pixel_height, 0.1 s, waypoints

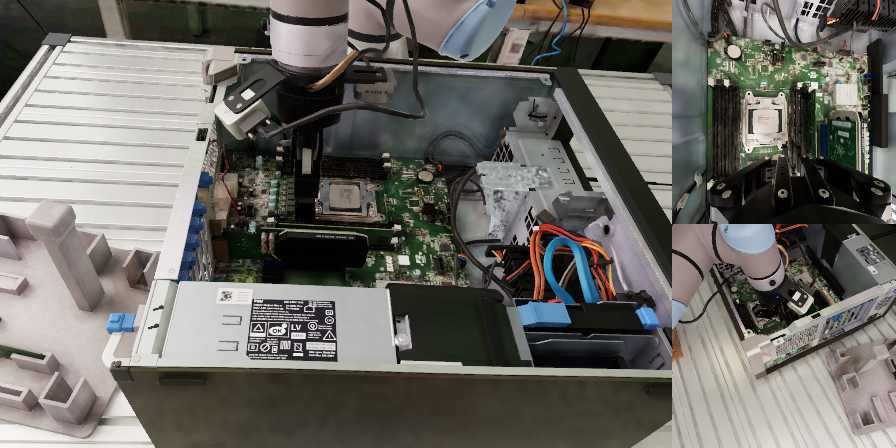R -2 443 438, 1 98 -20, 2 -20 -98, 14. Camera 492, 6 73 68, 100 -8 0

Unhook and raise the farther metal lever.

R305206044500500500501
